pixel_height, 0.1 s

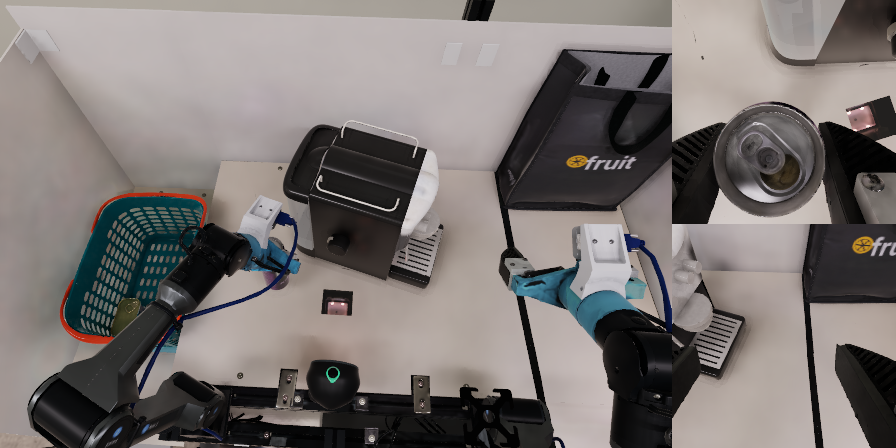R 333 579 283, 6 62 78, 100 -5 -4, 93. L -125 755 372, 16 89 42, 93 1 -38, 56. Camera 1072, 1 86 51, 100 -1 0

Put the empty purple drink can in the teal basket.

R548257493 L272255323500500498493
